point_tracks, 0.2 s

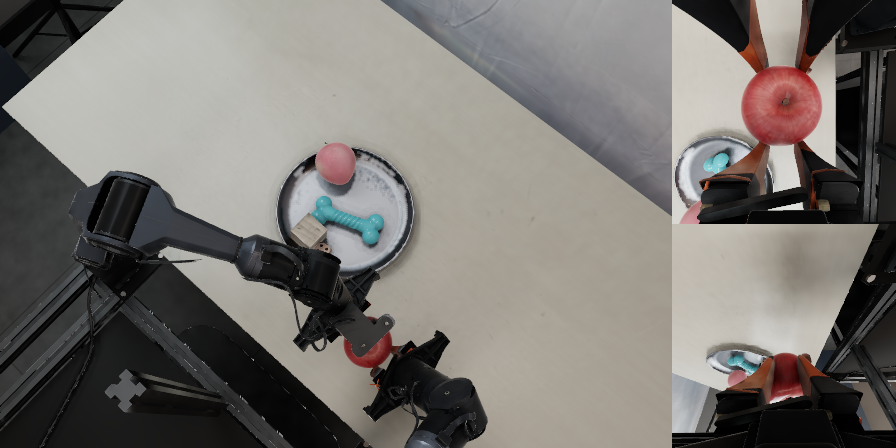R 82 221 1038, -35 -8 94, -71 68 -20, 31. L 16 157 1057, 19 39 90, -72 68 -13, 31. Camera 1177, 0 -29 -96
0: (423.3, 386.1, 0.926)
1: (398.8, 351.1, 1.043)
2: (376.7, 374.3, 1.033)
10: (331.1, 300.1, 0.949)
11: (334.4, 332.0, 1.054)
12: (357.4, 309.9, 1.061)

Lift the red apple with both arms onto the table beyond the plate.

0: (424.2, 394.9, 0.954)
1: (397.9, 359.6, 1.070)
2: (376.7, 382.3, 1.059)
10: (338.4, 317.4, 0.969)
11: (344.7, 349.8, 1.071)
12: (366.5, 327.4, 1.078)
